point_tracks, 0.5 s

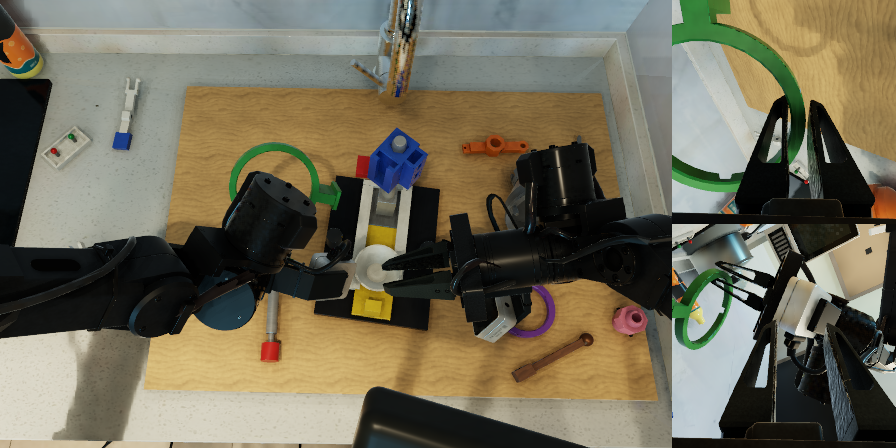R 60 49 533, -97 16 21, -5 66 -75, 26. L -82 0 612, 7 -31 95, -28 91 32, 8. Camera 706, 0 -36 -93
0: (519.5, 255.6, 0.508)
1: (395.0, 257.1, 0.550)
2: (396.4, 290.1, 0.516)
10: (240.1, 264.0, 0.499)
11: (262.0, 235.3, 0.617)
12: (267.9, 213.1, 0.608)

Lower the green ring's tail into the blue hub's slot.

0: (519.3, 255.6, 0.508)
1: (394.9, 257.6, 0.550)
2: (396.4, 289.9, 0.516)
10: (245.3, 337.3, 0.459)
11: (270.2, 271.6, 0.569)
12: (284.1, 262.6, 0.562)
